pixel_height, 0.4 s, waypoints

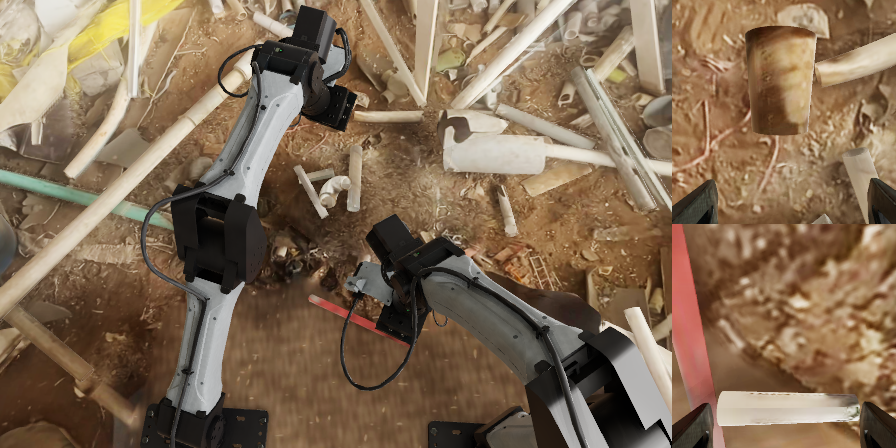R 112 782 151, -1 100 -4, 42 4 91, 72. L -24 692 507, 19 91 37, 92 -4 -38, 78. Camera 801, -1 93 38, 100 1 0

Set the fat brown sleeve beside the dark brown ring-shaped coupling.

R403312019500500500501 L326116084498499503501
